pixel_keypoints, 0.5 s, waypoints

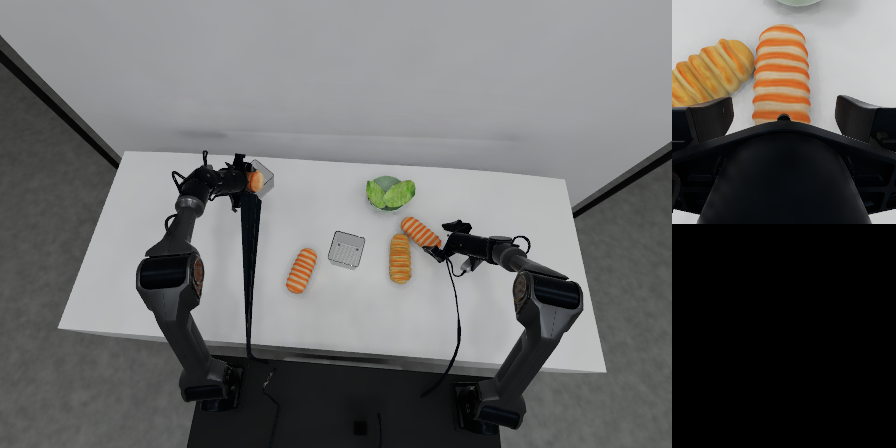R 311 45 1051, -47 -11 87, 69 -67 29, 91. L -241 -127 983, 32 -15 93, -13 97 20, 49. Camera 1047, 1 -39 -92

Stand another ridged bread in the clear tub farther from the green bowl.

R631531500590538501610505499 L372420509411425482403398497
